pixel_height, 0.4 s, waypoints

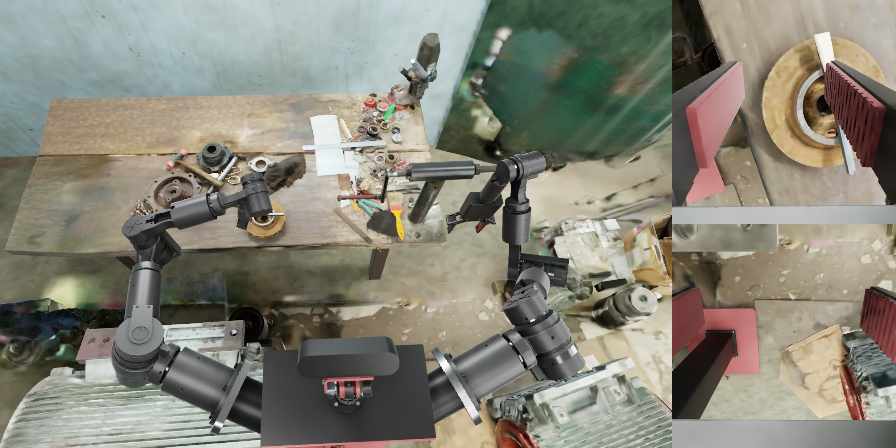R 435 1190 607, -2 100 3, 100 1 3, 86. L -296 1198 657, -25 95 21, 25 -15 96, 49. Camera 1343, 1 88 47, 100 -1 0

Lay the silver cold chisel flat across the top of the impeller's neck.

R463231153 L235222169502512502501
